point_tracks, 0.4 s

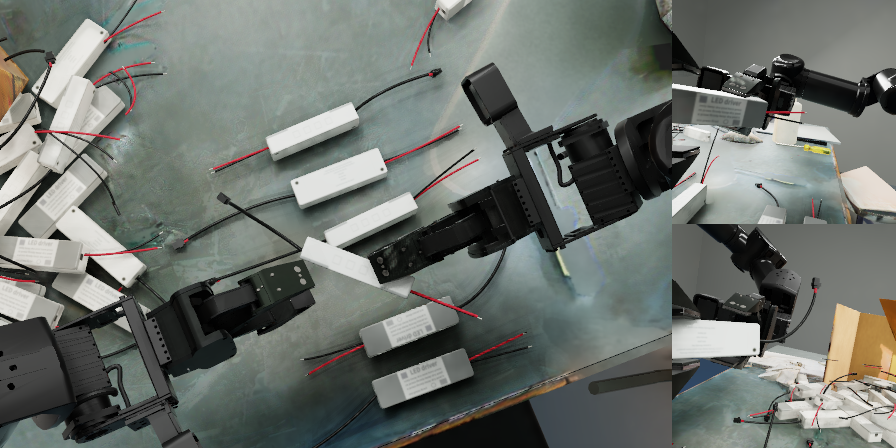R 45 37 820, -91 41 -1, 0 2 100, 31. L -32 56 816, 91 -39 17, -3 34 94, 53. Camera 975, 0 -20 -98
0: (505.1, 211.2, 0.821)
1: (386.9, 265.4, 0.795)
2: (383.8, 264.2, 0.845)
10: (177.0, 340.1, 0.796)
11: (301.0, 296.3, 0.851)
12: (300.2, 274.4, 0.782)

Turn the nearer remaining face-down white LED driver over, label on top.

0: (505.8, 216.9, 0.826)
1: (385.4, 263.6, 0.810)
2: (384.2, 265.6, 0.830)
10: (192.7, 323.1, 0.807)
11: (317.5, 282.4, 0.855)
12: (316.9, 266.9, 0.783)
